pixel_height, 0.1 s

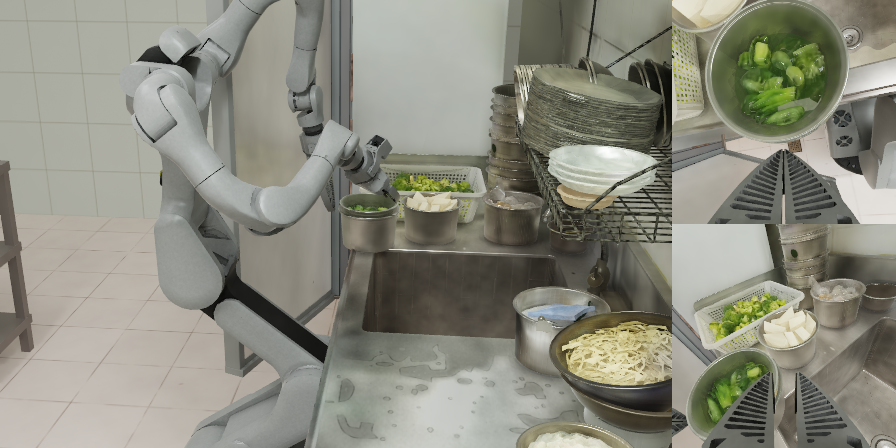R 149 671 2061, 43 60 67, 74 19 -65, 29. L -14 744 2177, 19 97 15, -27 20 -94, 0. Camera 851, 0 34 94, 100 0 0

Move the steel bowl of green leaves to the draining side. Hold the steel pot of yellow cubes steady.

R390194173500497500501 L330208104503499494500
